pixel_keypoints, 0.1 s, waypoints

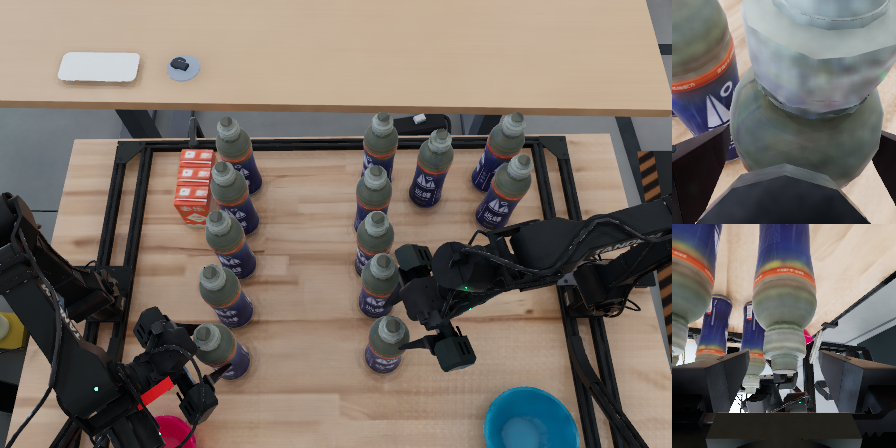R 94 153 802, -67 50 55, 31 86 -41, 63. L -204 205 868, 62 -17 76, 61 71 -34, 76. Camera 1018, -1 -42 -91

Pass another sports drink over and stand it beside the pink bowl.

R619602509548619506568690509 L296737474381733477348658479
